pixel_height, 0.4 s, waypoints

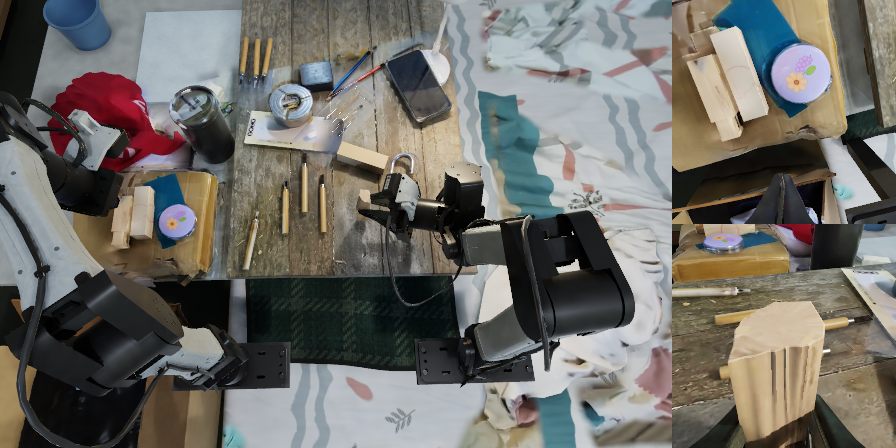R 53 751 295, -92 29 27, 27 -4 96, 26. L -359 620 254, 5 99 15, 97 -1 -24, 0. Camera 824, -1 95 33, 100 1 0

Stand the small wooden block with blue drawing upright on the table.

R368212069495499502494 L112201204501500501500
